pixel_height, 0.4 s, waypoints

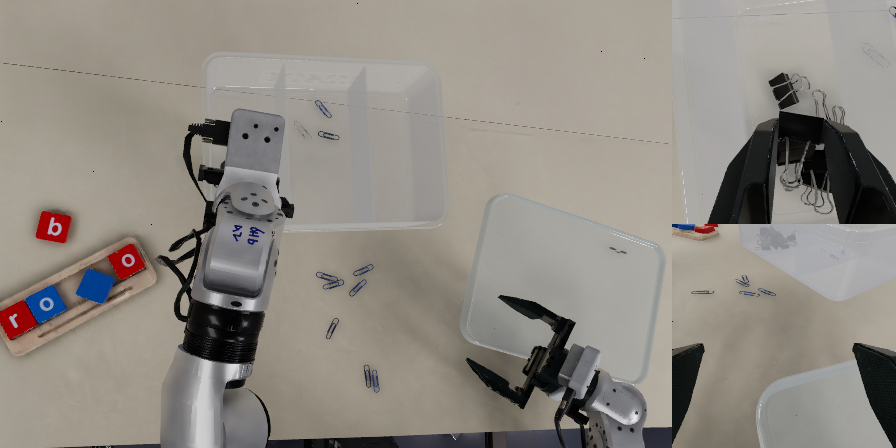R 355 645 -51, -84 20 51, 52 -1 85, 82. L 64 643 137, 8 81 57, 99 -2 -11, 24. Camera 700, 25 96 11, 97 -25 0

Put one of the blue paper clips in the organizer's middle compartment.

R492332056 L251164056500501503515
